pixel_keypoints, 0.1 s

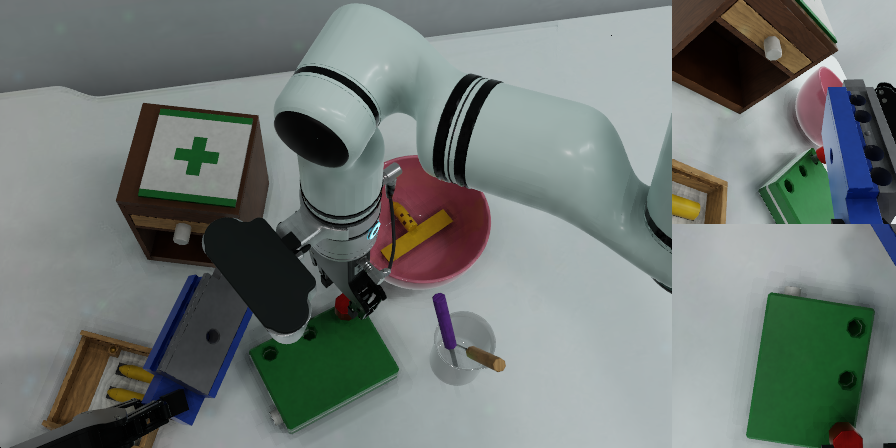R 8 62 759, 2 42 91, -63 -70 34, 33. L -145 153 687, 76 -24 61, 59 -13 -79, 19. Camera 806, 0 -43 -90

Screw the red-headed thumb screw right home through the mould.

R508523502525628503493572501 L192852500336768511326766489
